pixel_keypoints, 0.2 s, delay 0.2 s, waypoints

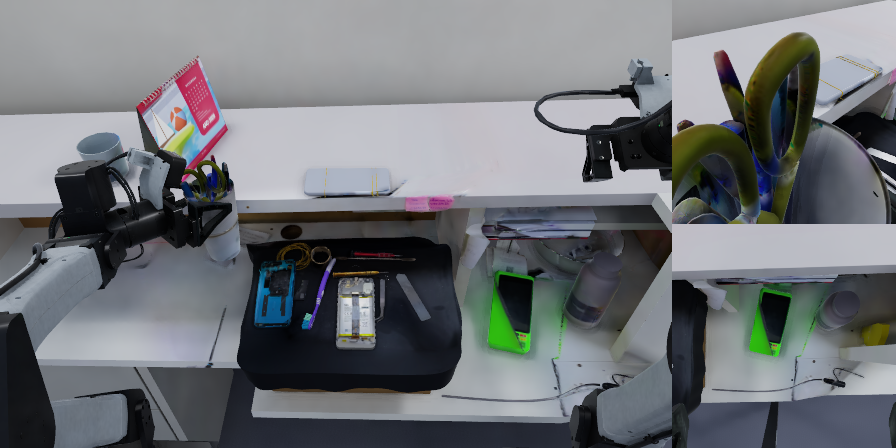R 386 -68 630, 6 30 95, 100 -1 -6, 98. L -202 -39 755, 68 -32 66, 73 40 -56, 76. Camera 872, -3 -74 -67

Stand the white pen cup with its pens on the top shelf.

R845356500743424500835422500 L300449452390421469350394456
